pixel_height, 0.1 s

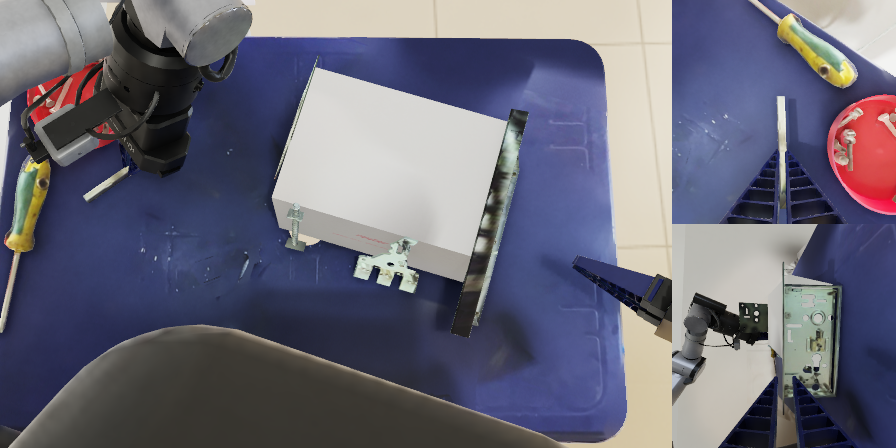R 239 791 150, -80 25 54, 26 96 -5, 17. L -223 862 271, -37 88 -29, -59 2 81, 8. Camera 906, 0 97 23, 100 0 0

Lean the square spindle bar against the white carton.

R585264114500500500501 L134166049502510485492
